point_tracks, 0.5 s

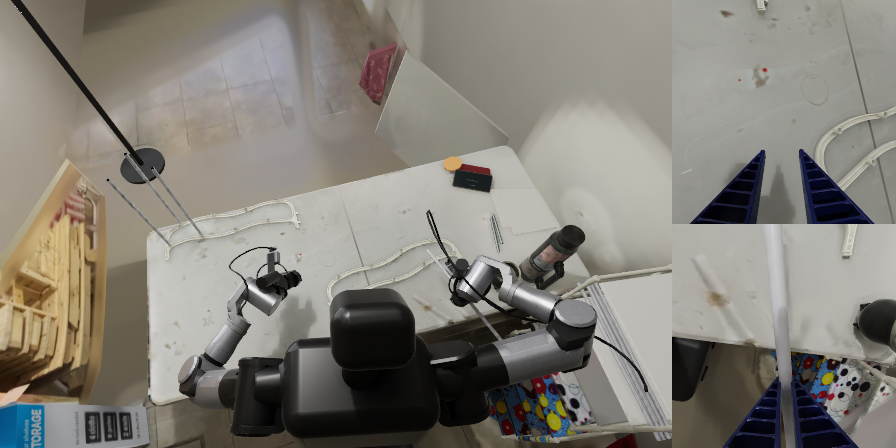R 447 253 1302, 16 33 93, 85 -52 4, 11. L -153 188 1390, 26 -12 96, 93 -23 -28, 34. Camera 1447, -2 -47 -88
0: (473.2, 292.6, 1.190)
1: (463.0, 300.6, 1.302)
2: (470.7, 295.8, 1.303)
10: (280.8, 284.7, 1.275)
11: (300.7, 274.2, 1.382)
12: (287.3, 277.0, 1.397)

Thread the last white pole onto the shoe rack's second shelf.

0: (517.3, 314.9, 1.135)
1: (514.4, 314.5, 1.244)
2: (519.8, 311.3, 1.239)
10: (268.2, 281.7, 1.275)
11: (285.1, 271.4, 1.389)
12: (270.9, 273.3, 1.397)
